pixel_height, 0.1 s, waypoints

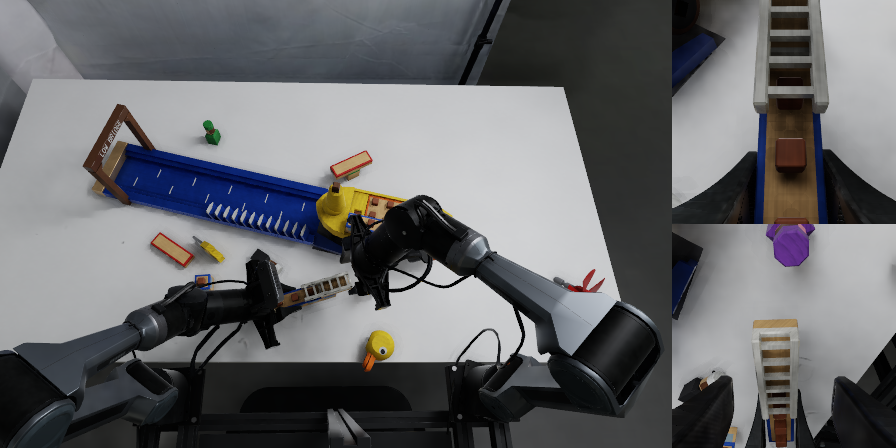R 46 711 196, -33 94 -8, 27 1 -96, 53. L -70 793 167, 68 70 22, 29 2 -96, 31. Camera 851, 2 92 38, 100 -2 0

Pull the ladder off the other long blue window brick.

R351276137499500500501 L295302048497503500469
